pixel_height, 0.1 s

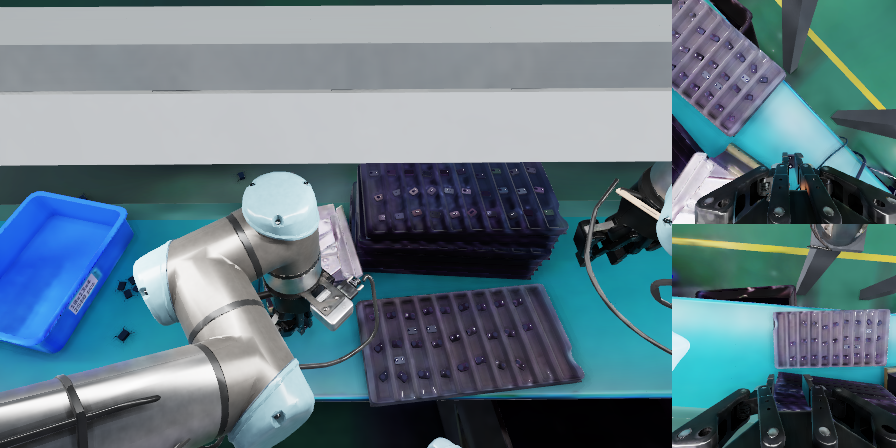R 378 518 322, 0 99 11, -100 1 -8, 41. L -55 645 275, 0 100 0, -68 0 -73, 12. Camera 758, 0 81 59, 100 0 0

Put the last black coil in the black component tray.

R581283144488497499488 L372315100500549500488
